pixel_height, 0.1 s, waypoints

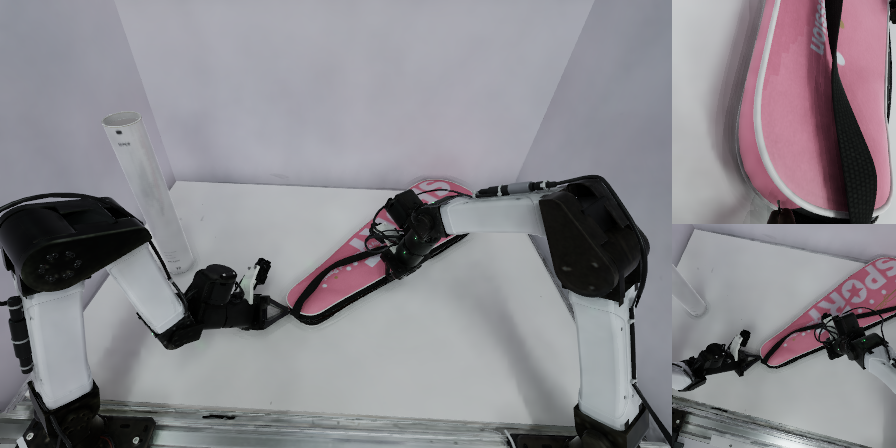R 150 628 544, -20 94 26, -80 -1 -59, 17. L -102 648 444, 75 52 41, 66 -61 -44, 0. Camera 670, 2 66 75, 100 -2 0

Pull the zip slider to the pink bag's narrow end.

R387276042501501499494 L283311022500500500500
